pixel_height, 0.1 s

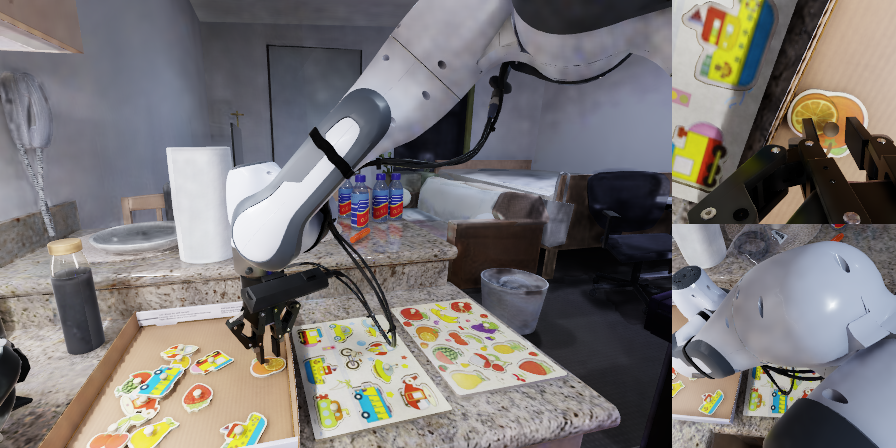R -128 379 529, 0 100 2, -79 1 -61, 26. Camera 413, 0 25 97, 100 0 0

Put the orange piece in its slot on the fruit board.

R266358020501502500501
